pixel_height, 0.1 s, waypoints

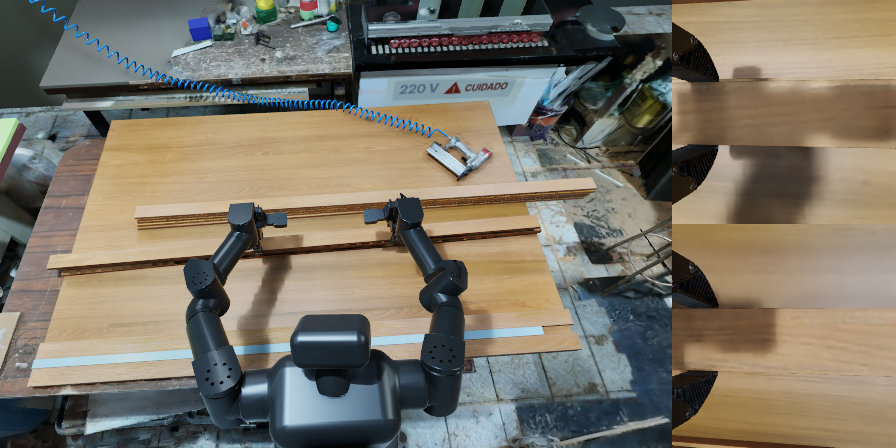R 215 1350 736, -1 99 12, -9 -12 99, 56. L -304 1348 689, -1 100 4, 9 4 -99, 56. Camera 1424, 0 87 50, 100 0 0

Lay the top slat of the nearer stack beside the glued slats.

R395244071500500500494 L261254072500500500494
